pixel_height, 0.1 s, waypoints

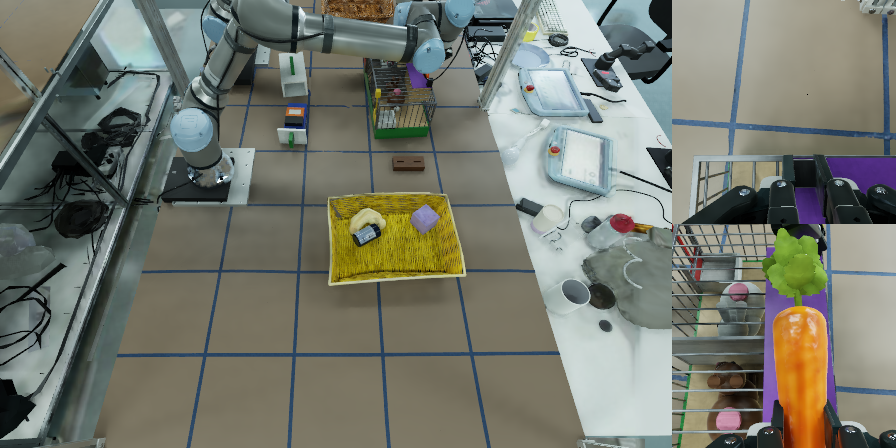R 301 749 1060, -4 87 50, 100 0 7, 28. L 313 788 1260, 42 91 3, 7 0 -100, 17. Camera 979, 0 87 50, 100 0 0

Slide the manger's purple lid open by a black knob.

R424065230500500500472 L426040191500500500483
